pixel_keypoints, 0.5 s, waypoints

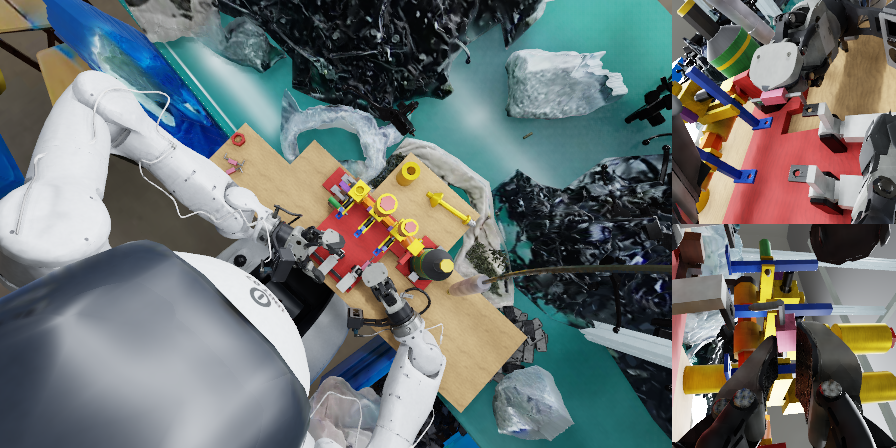R 80 100 829, -54 -83 -10, -4 14 -99, 10. L -7 88 801, 88 47 -1, -39 75 53, 99. Camera 985, 0 -8 -100

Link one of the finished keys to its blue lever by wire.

R561624502534561498534564510 L450521500486586502509528498
